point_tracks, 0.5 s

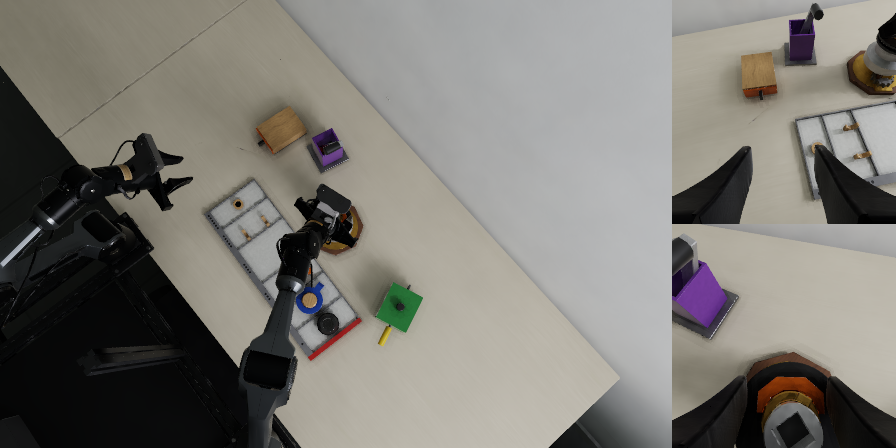R 4 -27 1291, 37 -31 88, 80 59 -12, 56. L -341 -118 1206, 66 -20 72, 45 88 -17, 45. Camera 1387, 0 -20 -98
0: (317.4, 229.0, 1.186)
1: (324.7, 203.0, 1.295)
2: (350.6, 222.1, 1.286)
10: (130.6, 177.9, 1.120)
11: (187.3, 183.3, 1.201)
12: (175.5, 157.8, 1.212)

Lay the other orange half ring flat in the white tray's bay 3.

0: (318.3, 228.5, 1.186)
1: (325.5, 202.1, 1.295)
2: (351.5, 221.5, 1.286)
10: (130.7, 177.9, 1.120)
11: (187.4, 183.3, 1.201)
12: (175.5, 157.7, 1.212)
